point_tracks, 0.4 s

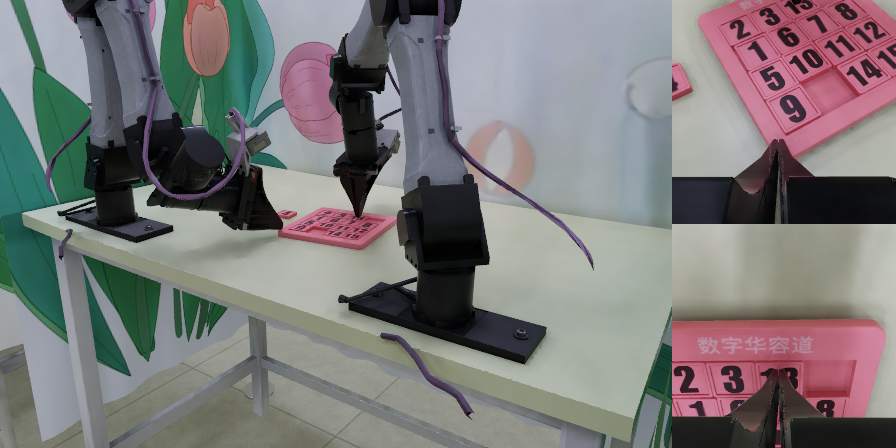R 42 -28 987, 13 85 51, 89 12 -43, 0. L -98 -6 909, 80 7 59, 56 27 -79, 0. Camera 295, 0 -95 -30
0: (351.8, 146.2, 0.926)
1: (354.4, 207.6, 0.991)
2: (364.6, 208.9, 0.982)
10: (207.9, 215.1, 0.839)
11: (279.4, 222.2, 0.902)
12: (273.7, 219.0, 0.917)

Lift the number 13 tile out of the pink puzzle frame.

0: (365.1, 156.8, 0.916)
1: (369.1, 220.8, 0.973)
2: (379.6, 221.5, 0.964)
10: (202.8, 223.4, 0.844)
11: (273.9, 240.0, 0.902)
12: (269.3, 235.9, 0.918)
